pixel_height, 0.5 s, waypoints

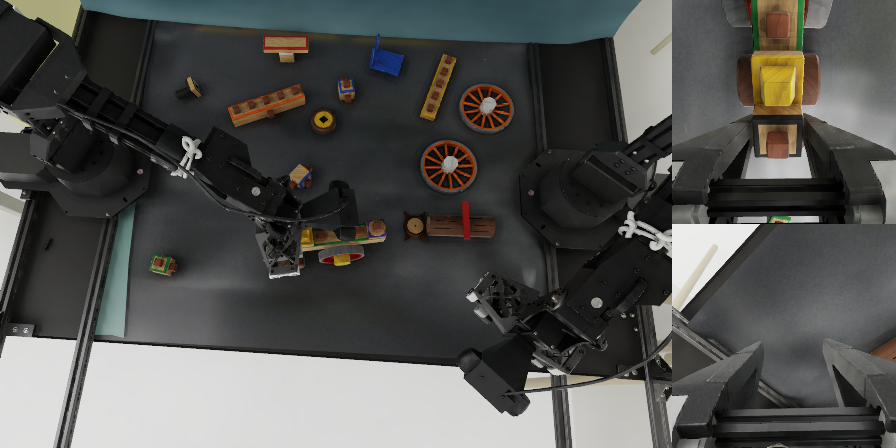R 254 650 30, 0 100 0, -73 0 69, 43. L -82 704 173, 0 100 1, 13 1 -99, 31. Camera 811, 1 96 27, 100 -1 0

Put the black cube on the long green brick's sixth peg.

R501323161500500500500 L285240106500500499469
